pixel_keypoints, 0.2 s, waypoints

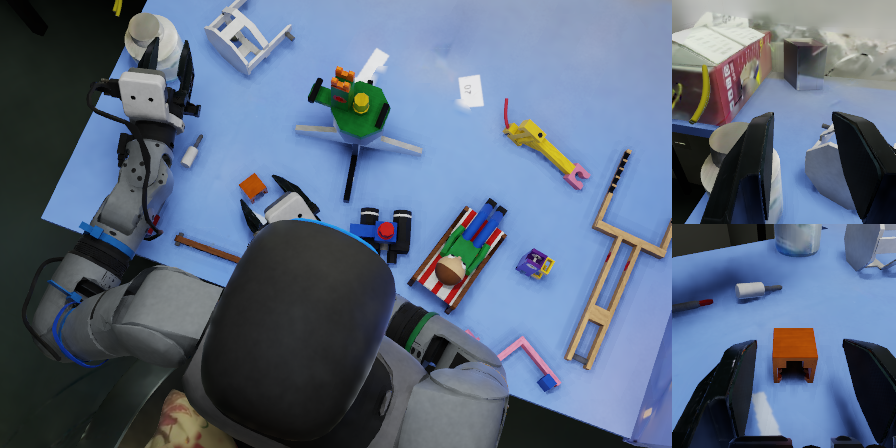R -97 -40 1003, -61 -68 41, 78 -62 12, 49. L -202 -215 930, 12 -97 23, 99 12 -3, 32. Camera 1008, 0 -22 -98

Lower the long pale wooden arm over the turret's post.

R496552469419476473466429476 L319376500359241500313234500
